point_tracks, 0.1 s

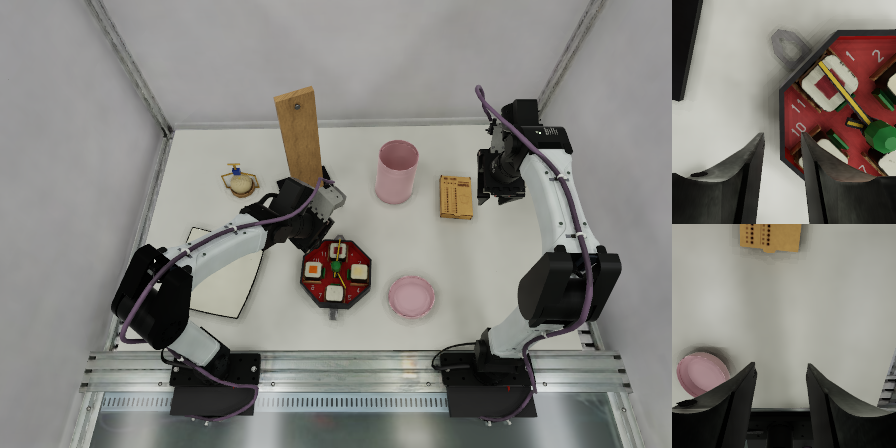R 342 -59 889, 5 15 99, 100 1 -5, 37. L -54 36 978, 45 9 89, 66 64 -40, 28. Camera 970, -3 -49 -87
0: (511.3, 183.7, 0.771)
1: (477.5, 197.3, 0.891)
2: (503.6, 197.5, 0.888)
10: (286.0, 236.0, 0.872)
11: (320.0, 245.5, 0.969)
12: (307.4, 232.5, 0.988)

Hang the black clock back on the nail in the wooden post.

0: (511.3, 183.7, 0.771)
1: (477.3, 197.3, 0.891)
2: (503.7, 197.5, 0.888)
10: (288.2, 240.1, 0.892)
11: (321.3, 248.5, 0.989)
12: (309.1, 235.7, 1.008)
